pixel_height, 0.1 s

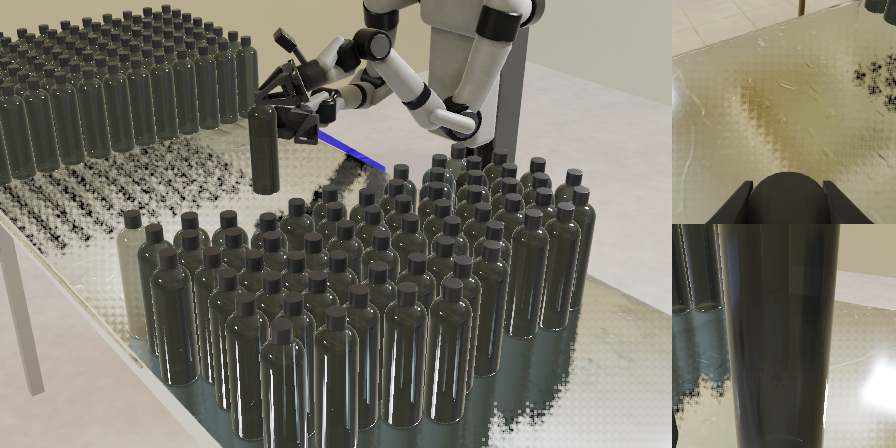R -126 674 1678, -38 -1 -93, -93 -1 38, 89. L -152 562 1607, -92 36 -13, -14 -1 99, 25. Base. Camera 810, 0 47 88, 100 0 0

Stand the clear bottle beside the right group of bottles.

R278135136500500500501 L260093255499500501475 B500500500
